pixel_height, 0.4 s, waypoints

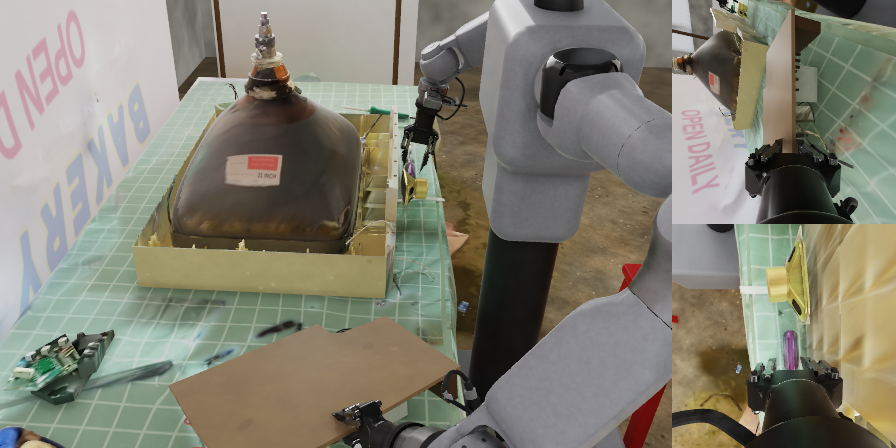R 204 821 1596, -17 98 -1, -98 -17 9, 43. L 1 739 649, -46 53 71, 28 85 -45, 22. Camera 843, 0 53 85, 100 0 0

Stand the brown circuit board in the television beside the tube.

R419119176502489502501 L320383149481499479478
